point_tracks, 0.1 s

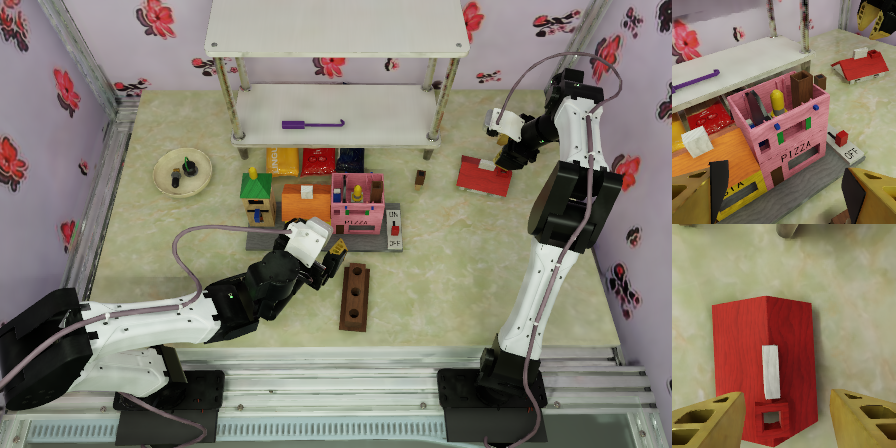R 369 -163 1057, -37 19 91, 29 -90 31, 42. L -24 20 861, 49 -59 64, 84 51 -17, 61. Camera 952, 0 -49 -87
0: (541.7, 131.4, 0.948)
1: (498.0, 163.2, 1.047)
2: (503.0, 139.6, 1.067)
10: (285.9, 278.7, 0.784)
11: (341.4, 246.5, 0.854)
12: (304.5, 223.6, 0.868)

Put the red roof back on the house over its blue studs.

0: (539.4, 132.7, 0.958)
1: (494.1, 164.6, 1.052)
2: (498.1, 141.5, 1.074)
10: (285.9, 278.7, 0.784)
11: (341.2, 246.4, 0.854)
12: (304.7, 223.7, 0.868)
